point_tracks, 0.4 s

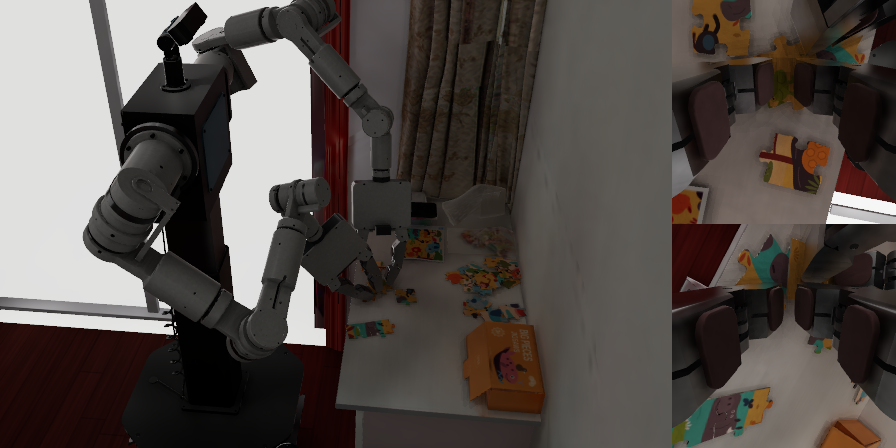R 95 182 1982, 50 53 68, 74 -67 -2, 25. L 124 158 2019, 2 96 26, -100 4 -5, 28. Camera 1284, 0 -83 -56
0: (349.5, 269.6, 1.900)
1: (365.1, 297.3, 1.982)
2: (377.7, 286.0, 1.982)
10: (380.9, 239.6, 1.987)
11: (372.5, 282.0, 2.017)
12: (390.1, 281.3, 2.020)

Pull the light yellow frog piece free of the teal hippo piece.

0: (348.2, 271.1, 1.898)
1: (363.7, 299.1, 1.980)
2: (376.5, 287.6, 1.979)
10: (380.9, 239.4, 1.987)
11: (372.5, 281.9, 2.017)
12: (390.0, 281.1, 2.020)
